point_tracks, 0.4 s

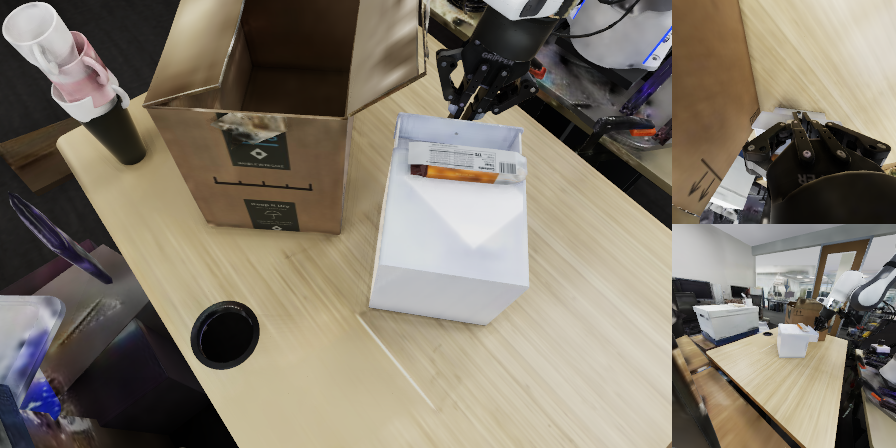R 164 -138 607, -24 59 77, 96 23 13, 13. Camera 620, 0 -45 -89
0: (506.6, 39.3, 0.515)
1: (447.1, 117.3, 0.605)
2: (470.3, 123.8, 0.609)

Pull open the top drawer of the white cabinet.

0: (507.1, 0.1, 0.540)
1: (451.4, 76.4, 0.637)
2: (472.8, 82.4, 0.640)
